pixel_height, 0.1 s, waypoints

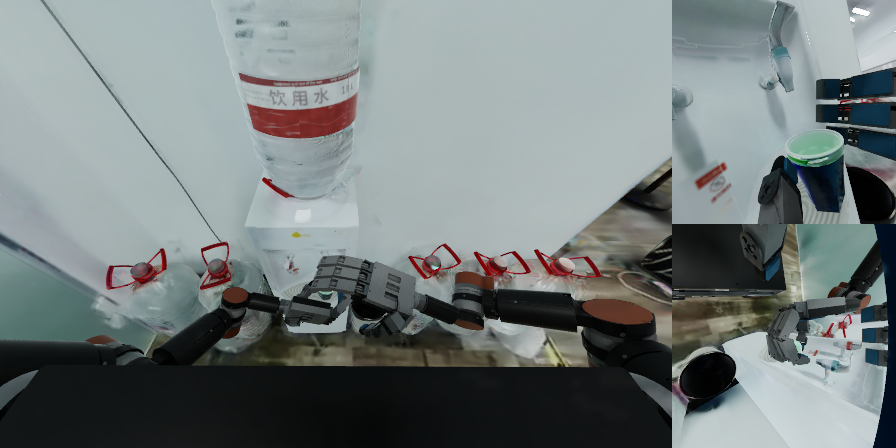R 47 622 249, -34 93 10, 60 30 -74, 142, tips -102 -35 149, -162 -198 129, -135 -219 125, -109 -242 119. L -42 730 381, 16 1 99, 97 -19 -15, 44, tips -100 59 139, -112 135 142, -70 127 131, -41 138 124. Base. Head 0 48. Camera 1291, 0 74 67, 100 0 0

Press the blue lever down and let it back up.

R352313654500500500499t501501500i501501501m500500500r499499499 L323285561501501500498t500501499i500501500m500500500r500500500 B500500500 E500499
